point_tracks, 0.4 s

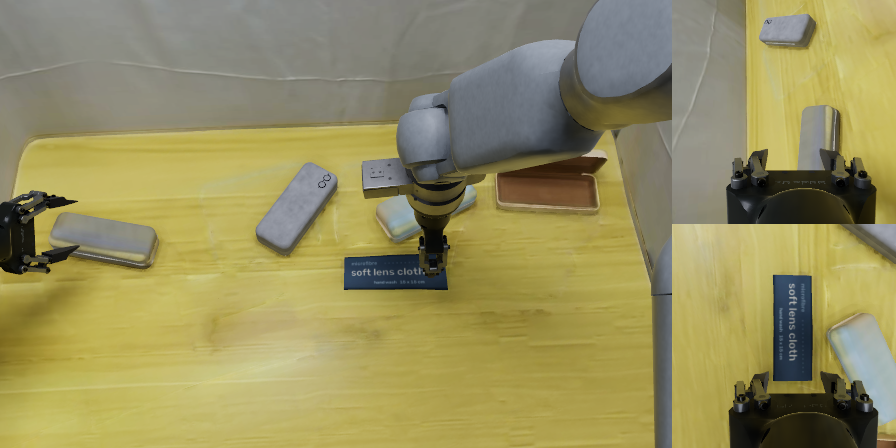R 136 45 1052, 7 46 88, -2 -88 47, 63. L -369 1 1008, 42 -17 89, -4 98 20, 64. Camera 1012, 0 -47 -88
0: (432.2, 216.1, 0.947)
1: (430.6, 280.8, 1.033)
2: (426.3, 229.7, 1.072)
10: (2.2, 240.8, 0.901)
11: (74.7, 253.5, 1.016)
12: (72.7, 195.3, 0.999)

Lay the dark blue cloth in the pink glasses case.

0: (432.7, 220.6, 0.960)
1: (431.8, 285.0, 1.045)
2: (427.9, 233.7, 1.085)
10: (2.2, 240.8, 0.901)
11: (74.7, 253.4, 1.016)
12: (72.7, 195.3, 0.999)
